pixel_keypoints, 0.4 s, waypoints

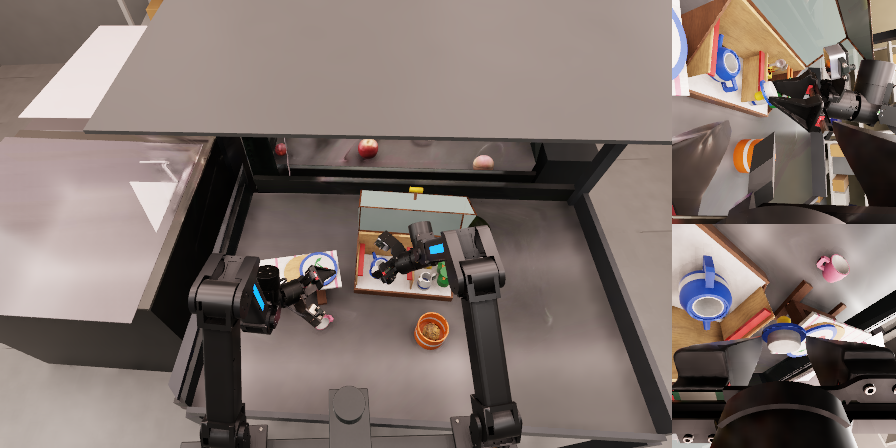R 129 139 1150, -62 30 73, -61 39 -69, 45. L -29 146 1040, 78 -23 58, 42 -49 -77, 83. Camera 1219, -2 -57 -82

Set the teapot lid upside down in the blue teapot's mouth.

R577557557551549549545564573 L449584531489544554479591527
